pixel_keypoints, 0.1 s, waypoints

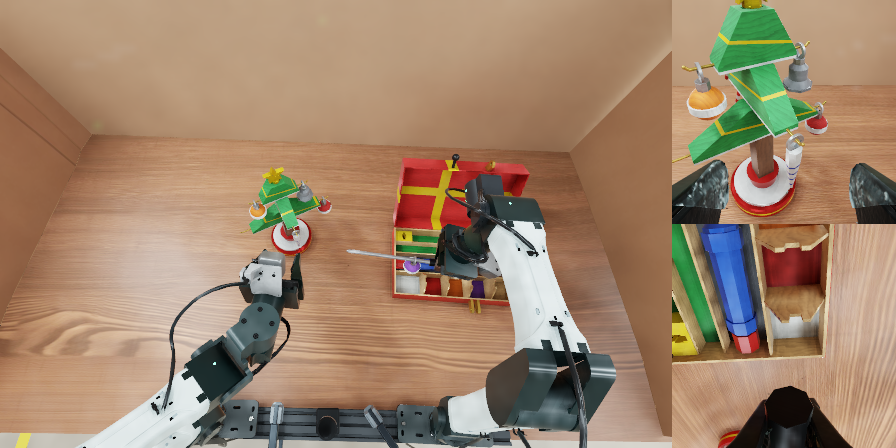R 225 86 734, -21 41 89, -15 88 -44, 17. L -107 66 661, 14 -77 62, 99 10 -9, 54. Camera 862, -1 -45 -89

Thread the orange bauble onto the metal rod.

R634529500603552495603565505 L415630517448547517408544512
